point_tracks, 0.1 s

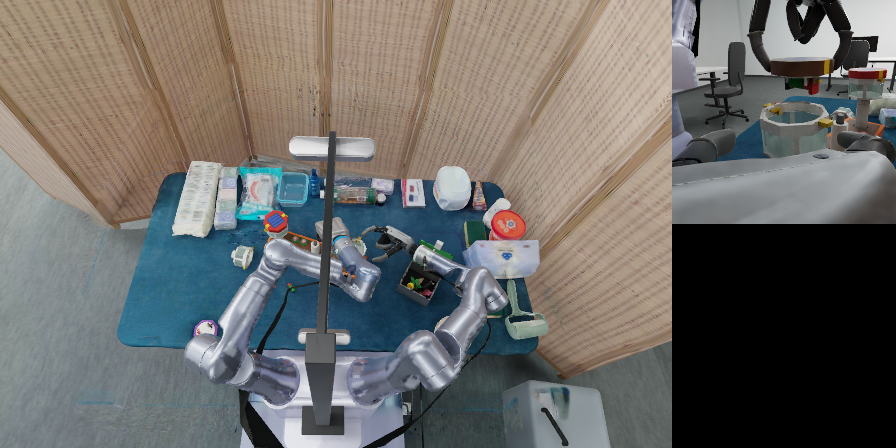R 109 76 1297, -94 27 -22, -34 -79 51, 87, tips -17 78 138, -22 154 133, -28 82 85, -45 82 78, -63 85 72. L 10 58 1238, 24 42 88, -36 -80 48, 73, tips -1 79 135, 12 146 149, 16 84 79, 34 89 74, 51 88 66. Camera 1331, 3 -52 -85
0: (403.7, 237.3, 1.324)
1: (376.6, 261.5, 1.270)
2: (363.7, 234.1, 1.324)
3: (-0.017, 0.078, 0.138)
4: (-0.022, 0.154, 0.133)
5: (-0.028, 0.082, 0.085)
6: (-0.045, 0.082, 0.078)
7: (-0.063, 0.085, 0.072)
10: (329.4, 226.8, 1.133)
11: (333.8, 230.6, 1.261)
12: (344.9, 255.5, 1.216)
13: (-0.001, 0.079, 0.135)
14: (0.012, 0.146, 0.149)
15: (0.016, 0.084, 0.079)
16: (0.034, 0.089, 0.074)
17: (0.051, 0.088, 0.066)

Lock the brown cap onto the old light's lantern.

0: (402.5, 236.3, 1.328)
1: (376.0, 261.7, 1.274)
2: (362.2, 232.6, 1.330)
4: (-0.022, 0.153, 0.133)
7: (-0.063, 0.085, 0.073)
10: (329.4, 226.5, 1.133)
11: (336.5, 236.2, 1.250)
12: (342.1, 248.7, 1.228)
13: (-0.001, 0.078, 0.136)
14: (0.012, 0.145, 0.149)
